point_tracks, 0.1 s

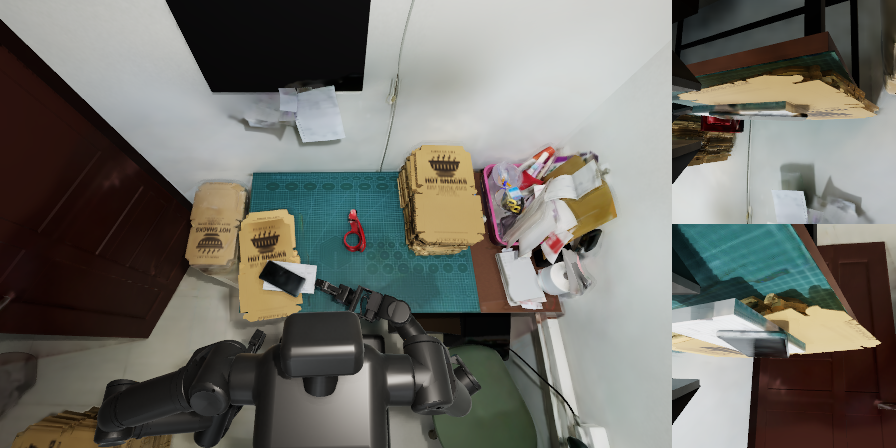R -56 225 1169, -88 -28 37, -23 -43 -87, 66. L -263 385 1106, 38 -81 44, 3 -47 -88, 40. Camera 1237, -1 -36 -93
0: (350.1, 297.5, 1.124)
1: (323.7, 288.4, 1.206)
2: (317.3, 282.2, 1.131)
10: (242.3, 370.2, 1.053)
11: (258.4, 333.6, 1.080)
12: (261.6, 336.5, 1.133)

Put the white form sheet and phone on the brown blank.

0: (357.6, 300.4, 1.085)
1: (329.9, 290.8, 1.167)
2: (323.5, 284.6, 1.092)
10: (242.3, 370.2, 1.053)
11: (258.4, 333.7, 1.080)
12: (261.6, 336.4, 1.133)
